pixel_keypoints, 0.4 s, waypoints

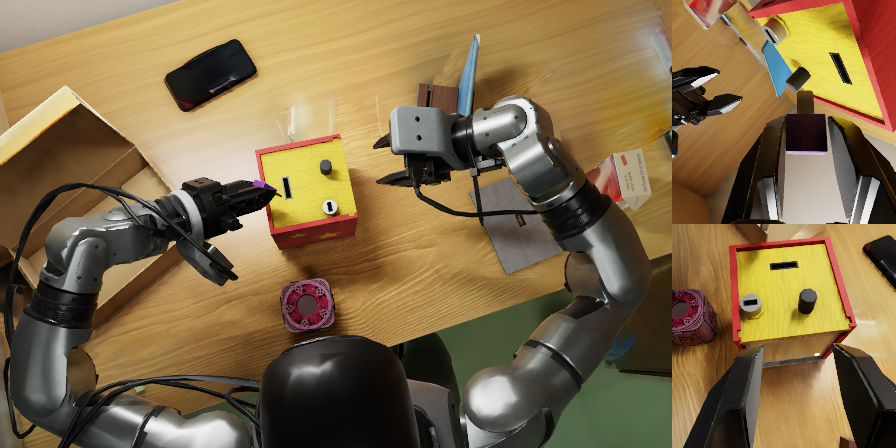R 57 -73 775, -78 16 60, -6 -98 19, 36. L -89 -40 778, 76 -28 58, -64 -22 73, 21. Camera 942, 0 -19 -98

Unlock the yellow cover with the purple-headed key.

R638372500549439501545378499 L343485487430445480439454501
